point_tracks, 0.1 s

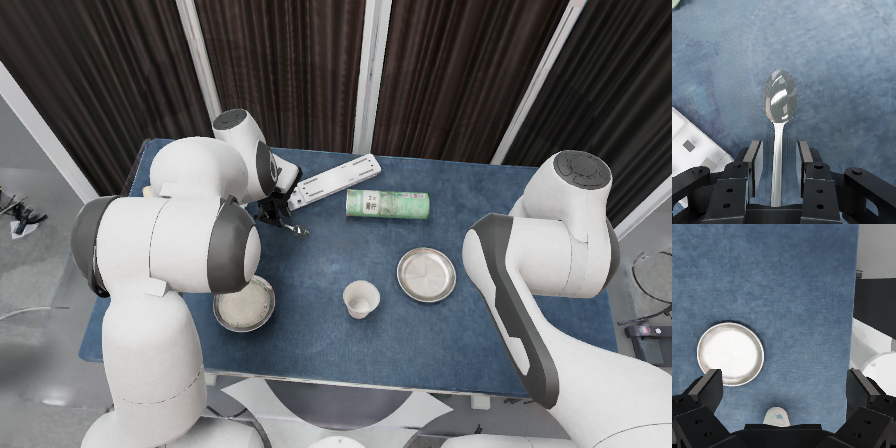R 291 87 939, -3 47 88, -8 88 -47, 85. L -130 -19 1272, 22 55 81, -41 80 -44, 24. Camera 1172, 2 -46 -89
0: (524.3, 243.5, 0.833)
1: (499.3, 246.9, 0.964)
2: (503.1, 301.7, 0.914)
10: (265.3, 185.5, 1.175)
11: (277.5, 223.5, 1.262)
12: (285.9, 208.8, 1.282)

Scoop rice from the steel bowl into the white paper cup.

10: (265.9, 186.2, 1.180)
11: (277.7, 224.1, 1.268)
12: (286.1, 209.3, 1.287)
